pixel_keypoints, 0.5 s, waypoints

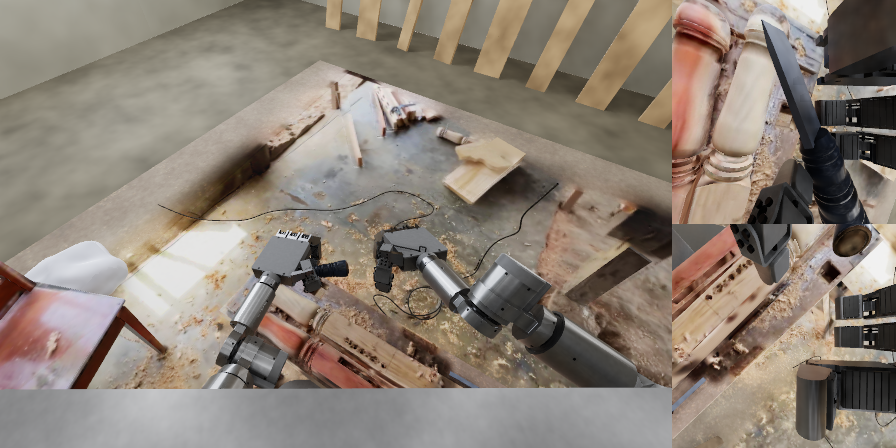R 120 119 743, -24 80 56, -29 49 -82, 60, tips -59 -58 142, -75 -126 141, -51 -145 139, -6 -90 64. L -62 121 800, 36 67 65, -12 -66 75, 23, tips -57 88 122, -60 123 119, -28 124 114, -11 105 32. Base. Camera 861, 0 -61 -79

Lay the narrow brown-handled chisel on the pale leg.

R631599410612627432603665450t500498499i501503499m501502499r500500500 L466567440487604439485615462t500500500m500500500r500500501 B500500500
